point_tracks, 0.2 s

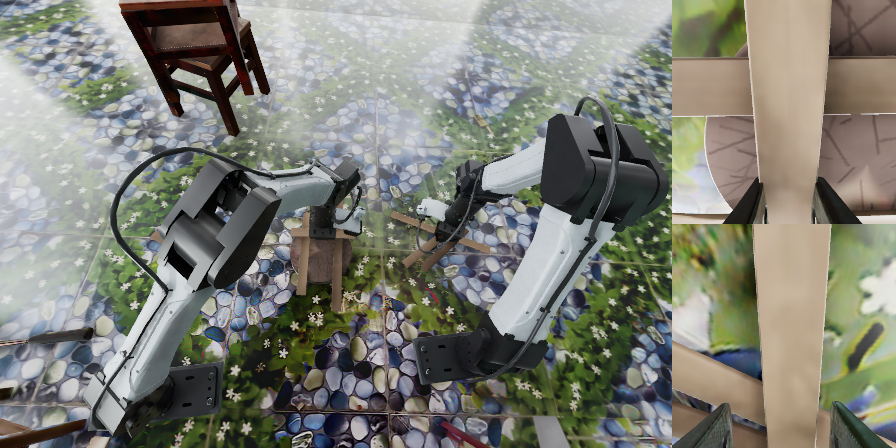R 315 24 775, -4 45 89, 39 -81 43, 49. L -37 22 720, -7 42 91, -3 91 -42, 24. Camera 724, 5 -41 -91
0: (460.3, 212.3, 0.669)
1: (438.9, 241.8, 0.761)
2: (443.9, 222.7, 0.790)
10: (323.5, 212.0, 0.612)
11: (322.2, 239.3, 0.711)
12: (323.0, 224.7, 0.729)

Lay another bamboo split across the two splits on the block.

0: (459.1, 211.3, 0.673)
1: (438.8, 240.5, 0.766)
2: (444.2, 221.3, 0.795)
10: (322.9, 212.7, 0.614)
11: (322.0, 235.7, 0.719)
12: (322.3, 229.1, 0.727)
